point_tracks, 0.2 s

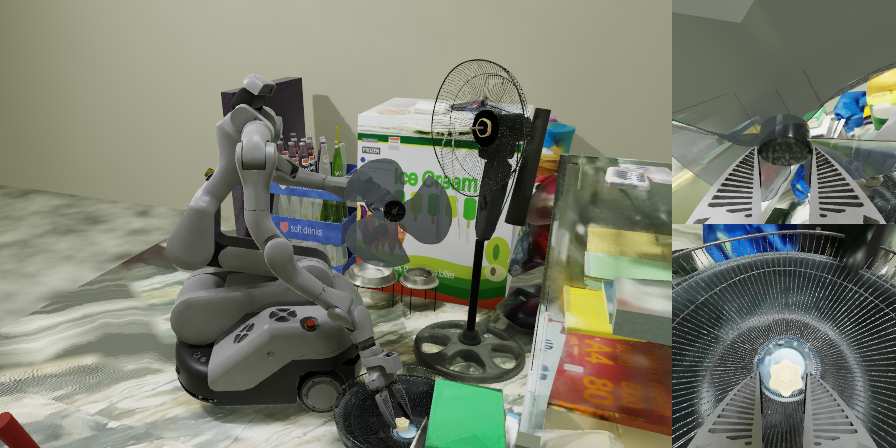R 200 604 1832, 40 91 -10, -72 25 -65, 58. L 196 -42 2058, 30 36 -88, -84 53 -6, 68. Base. Head -18 31. Camera 1312, 0 -94 -34
0: (384.4, 382.7, 1.844)
1: (408.4, 413.2, 1.857)
2: (392.2, 424.8, 1.807)
10: (379.9, 200.6, 2.164)
11: (381.8, 218.6, 2.055)
12: (402.9, 205.2, 2.061)
base: (0.000, 0.000, 0.000)
head: (-0.323, 0.543)

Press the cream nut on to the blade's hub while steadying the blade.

0: (384.4, 382.7, 1.845)
1: (407.6, 413.9, 1.855)
2: (393.0, 424.2, 1.809)
10: (379.8, 200.6, 2.164)
11: (383.0, 218.0, 2.055)
12: (401.7, 206.0, 2.060)
base: (0.000, 0.000, -0.001)
head: (-0.322, 0.542)
